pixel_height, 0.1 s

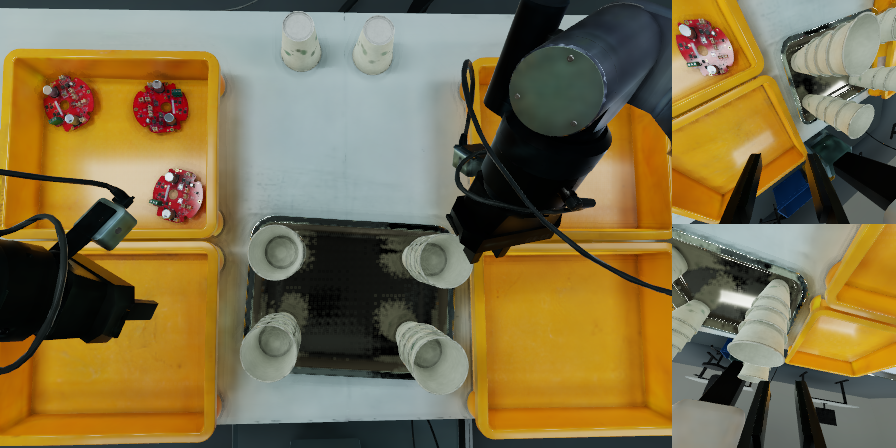R 202 483 0, 0 82 -58, 97 13 18, 23. L -232 487 -58, 34 93 -16, 84 -38 -38, 45. Camera 691, 3 100 7, 100 -3 0

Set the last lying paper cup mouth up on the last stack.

R501223258502500501501 L132299204500500500501
